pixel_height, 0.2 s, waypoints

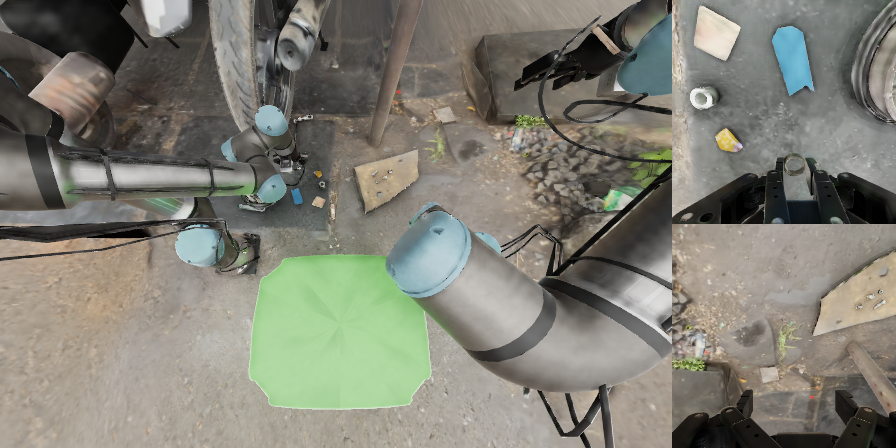R 486 331 470, 2 88 48, -100 2 0, 88. L -181 682 497, -2 97 24, -100 0 -6, 27. Camera 744, -1 95 32, 100 1 0

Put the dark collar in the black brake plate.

L294164074500499500473
